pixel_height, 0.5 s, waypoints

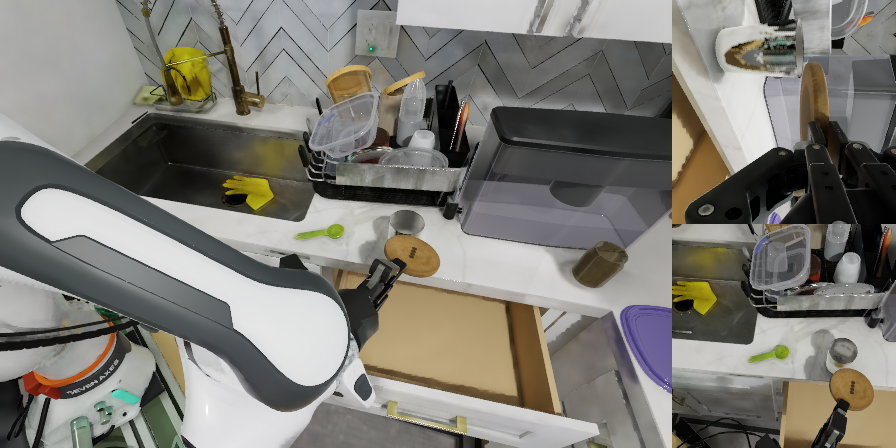R 96 429 300, 59 24 77, 19 -97 16, 10. Camera 782, 0 73 68, 100 0 0

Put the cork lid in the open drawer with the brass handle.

R426323203451530550490
